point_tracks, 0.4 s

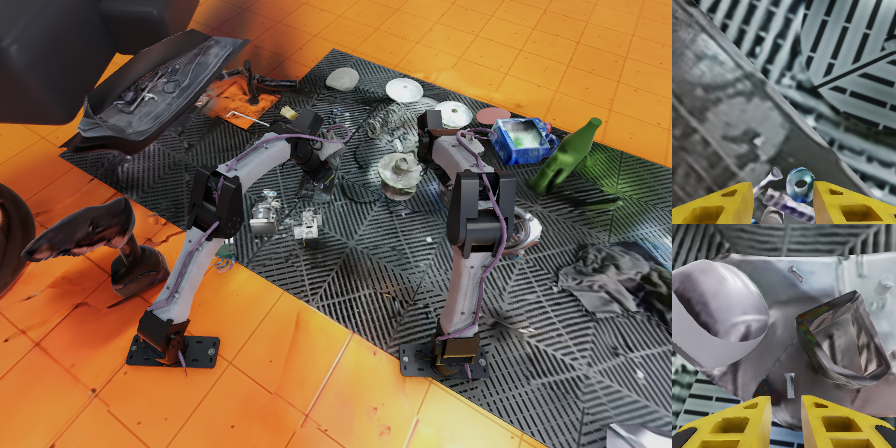R 331 -146 980, 60 13 79, 40 81 -44, 14. L -38 -154 1046, 37 22 90, 59 69 -41, 29. Camera 848, 2 -54 -84
0: (438.4, 160.3, 0.886)
1: (450.7, 167.6, 0.988)
2: (457.4, 176.7, 0.973)
10: (305.2, 156.7, 0.938)
11: (328.0, 177.6, 1.036)
12: (318.6, 167.3, 1.056)

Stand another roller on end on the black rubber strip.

0: (438.4, 160.3, 0.886)
1: (450.7, 167.6, 0.988)
2: (457.4, 176.6, 0.973)
10: (306.6, 158.1, 0.934)
11: (328.9, 180.2, 1.032)
12: (319.8, 170.2, 1.052)
